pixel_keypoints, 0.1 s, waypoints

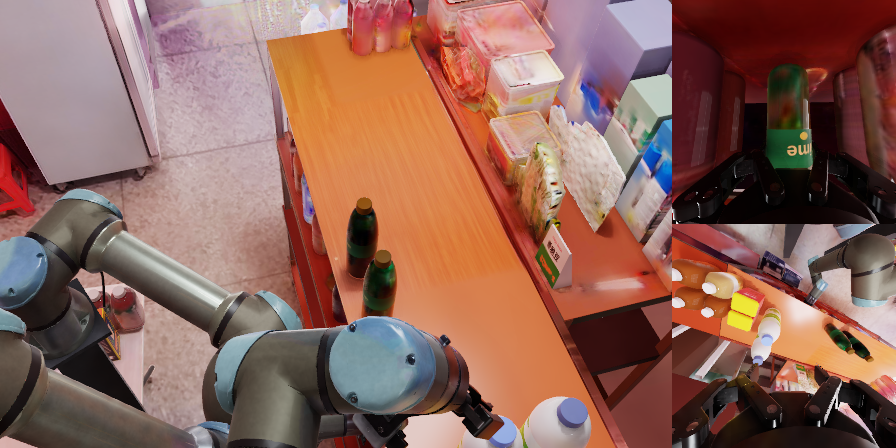R 148 192 771, 37 27 89, -62 -64 45, 88. L 217 419 1439, 95 -3 30, -20 -79 58, 64. Camera 1539, 0 -59 -80

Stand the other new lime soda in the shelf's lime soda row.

L551782501596758494602785510
